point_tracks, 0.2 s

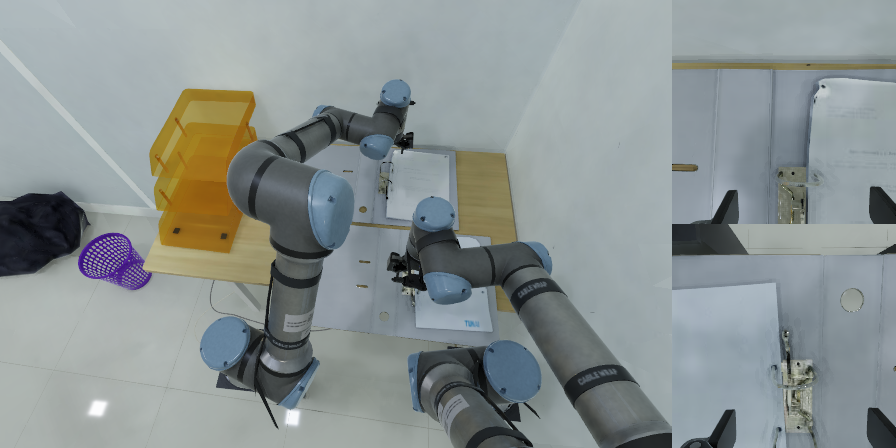R 210 139 920, 7 51 86, -99 -8 13, 88. L 174 -244 1154, 8 26 96, 99 6 -10, 88. Camera 1004, -7 -51 -86
0: (420.9, 256.7, 0.818)
1: (435.4, 278.2, 0.913)
2: (394.3, 274.0, 0.928)
10: (390.6, 132.5, 1.039)
11: (404.4, 151.6, 1.149)
12: (372.0, 150.3, 1.160)

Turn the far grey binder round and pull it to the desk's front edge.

done
